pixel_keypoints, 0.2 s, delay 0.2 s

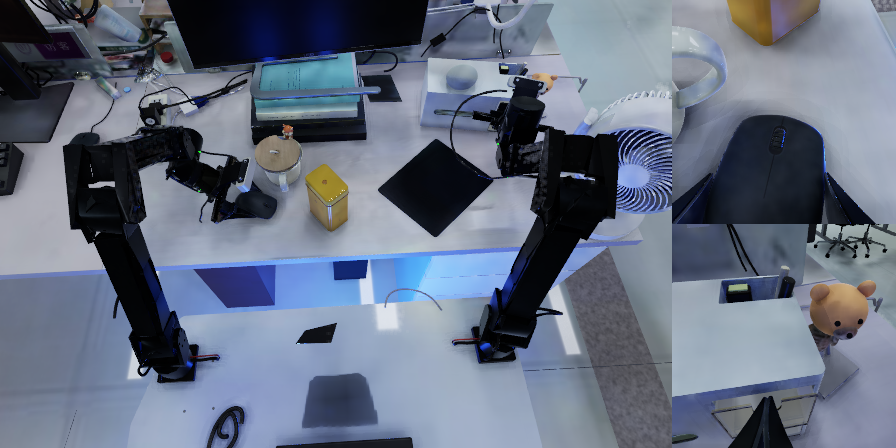R 404 -267 954, 29 -63 72, 95 26 -16, 0. L -186 -48 939, 75 39 54, -10 87 -49, 64. Camera 826, -2 -47 -88

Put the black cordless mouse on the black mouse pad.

R680360473670339492679342492 L361409432412465438417426431
